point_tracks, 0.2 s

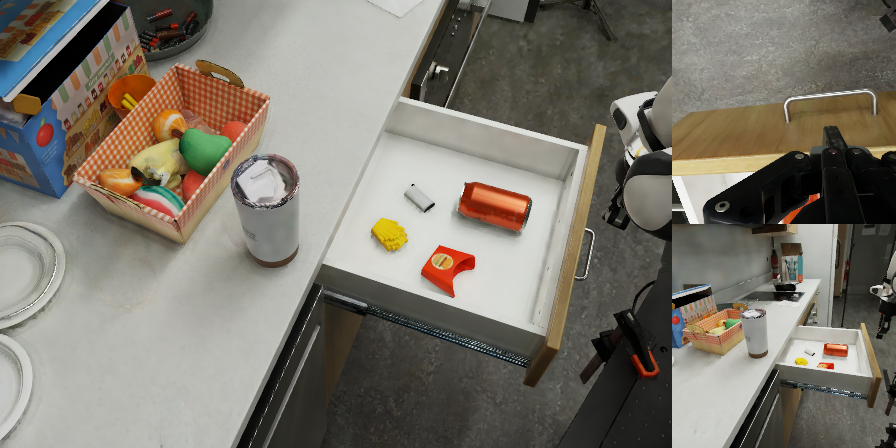R 422 -12 1033, 1 45 89, -50 78 -39, 0. Camera 1041, 0 -56 -83
0: (642.9, 175.4, 0.926)
1: (614.2, 211.0, 1.037)
2: (609.8, 221.1, 1.029)

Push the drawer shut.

0: (654.4, 191.0, 0.951)
1: (623.8, 227.0, 1.060)
2: (620.5, 237.1, 1.051)
